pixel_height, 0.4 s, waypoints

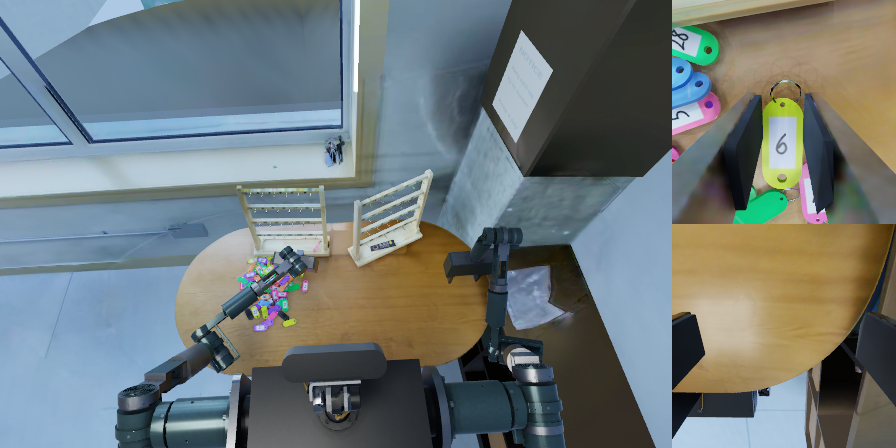R 389 1208 541, 1 100 2, 100 -1 7, 80. L -167 1376 666, 6 96 27, 99 -2 -17, 20. Camera 1415, -2 85 53, 100 2 0

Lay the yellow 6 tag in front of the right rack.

R463278207500500500499 L321258114530542488495
